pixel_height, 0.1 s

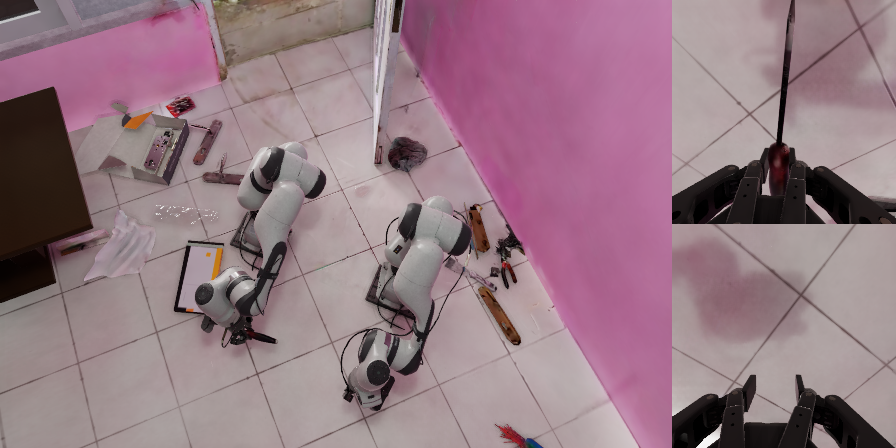R 64 2027 401, -19 98 10, -50 -1 -87, 51. L -292 2023 573, 27 96 -8, 26 1 96, 26. Camera 2214, 1 90 45, 100 -1 0

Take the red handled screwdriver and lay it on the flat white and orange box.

R364386183500501499499 L247328187500490498474
